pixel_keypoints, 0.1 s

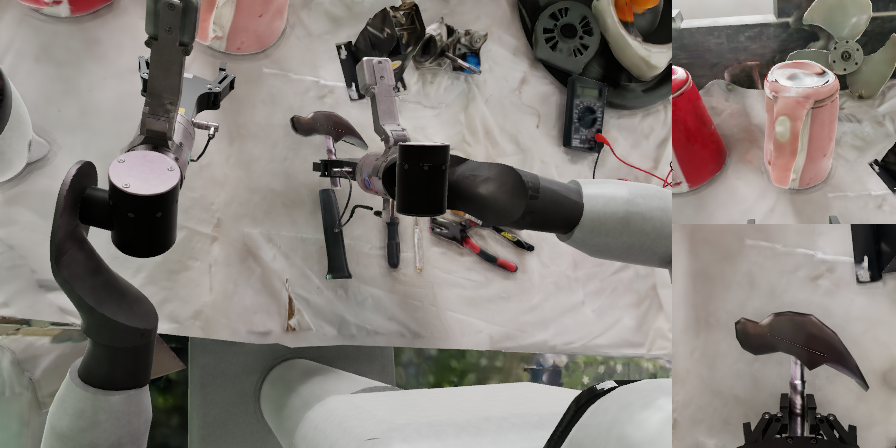R -3 -91 852, -39 -17 90, 92 -6 39, 16. L -179 -192 674, -2 -70 72, 97 15 18, 71. Camera 871, 22 -19 -96

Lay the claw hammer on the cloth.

R481413476447400483460401475
